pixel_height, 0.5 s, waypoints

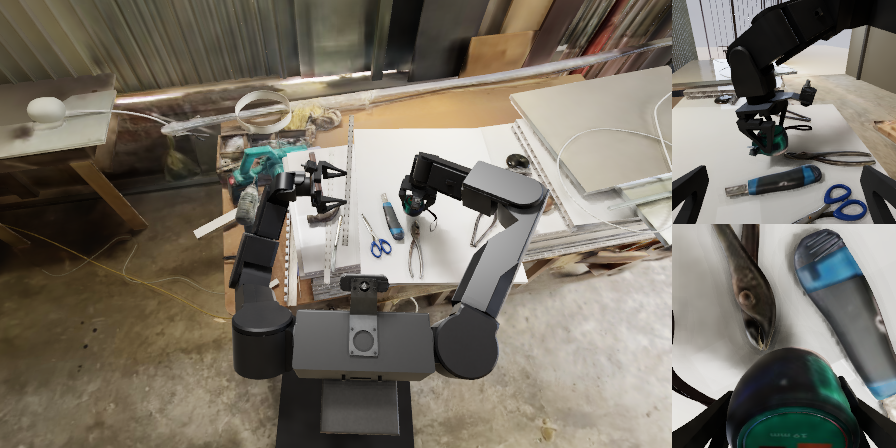R 256 978 644, -4 98 -20, -95 2 30, 66. L 24 855 625, 100 0 -2, -2 0 -100, 99. Camera 1281, 0 86 51, 100 0 0

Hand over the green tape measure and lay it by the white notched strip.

R405191385520497564459 L343187426500500500500
